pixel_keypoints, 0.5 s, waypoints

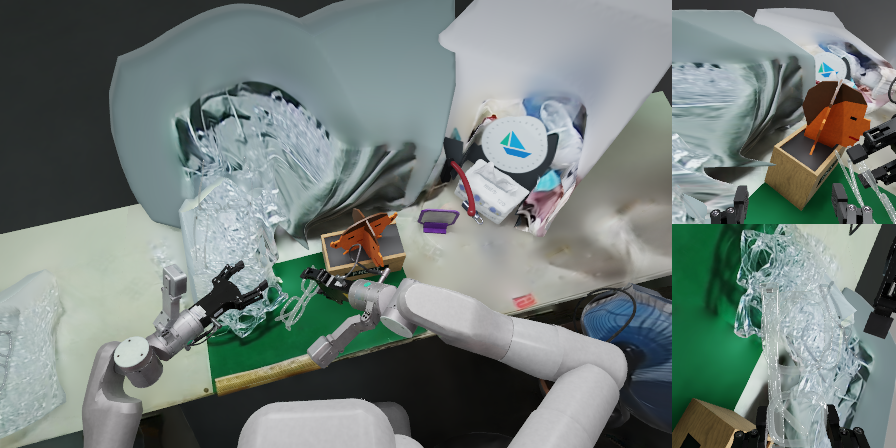R -44 122 979, -64 -6 76, -56 -65 -52, 46. L -176 108 967, 68 -55 48, 73 46 -51, 70. Camera 1133, -1 -44 -90

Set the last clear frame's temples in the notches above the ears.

R531613503489597482487585508 L367635500430597498400561502
